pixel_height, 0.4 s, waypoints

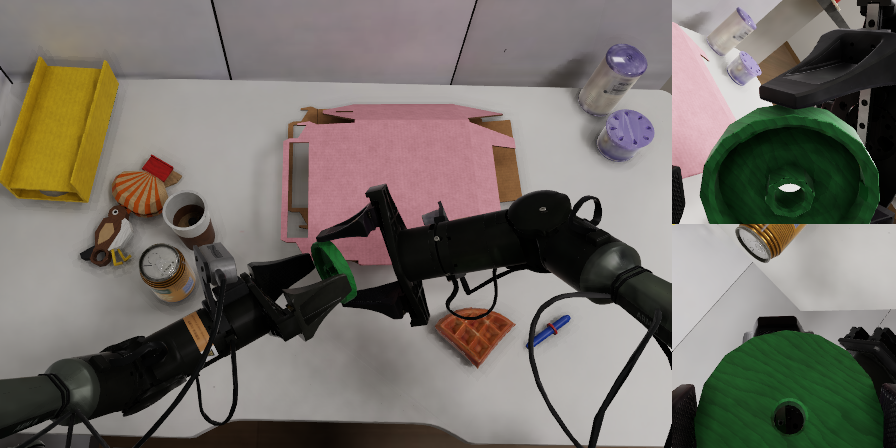R 13 637 227, -89 46 -1, 34 63 -69, 76. L -13 630 216, 84 10 53, 41 -76 -51, 95. Camera 863, 1 91 40, 100 -1 0

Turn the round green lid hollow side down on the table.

R344274220505499496489 L273268223506488522501
